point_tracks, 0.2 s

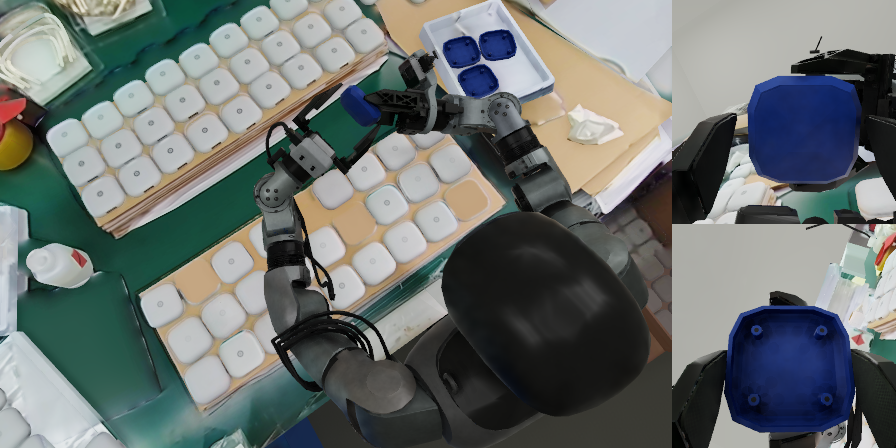R 40 -173 634, -96 -3 -28, -28 3 96, 65. L 29 -166 627, 72 -68 -13, 69 69 21, 75. Camera 758, -1 -25 -97
0: (435.9, 115.1, 0.667)
1: (373.2, 97.9, 0.594)
2: (353.8, 114.6, 0.675)
10: (297.7, 167.7, 0.642)
11: (378.0, 134.3, 0.637)
12: (333.8, 85.6, 0.617)

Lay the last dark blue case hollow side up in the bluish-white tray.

0: (448.3, 109.6, 0.671)
1: (383.7, 94.8, 0.608)
2: (368.1, 108.4, 0.674)
10: (288.4, 177.6, 0.648)
11: (369.5, 146.4, 0.644)
12: (322.1, 94.9, 0.623)
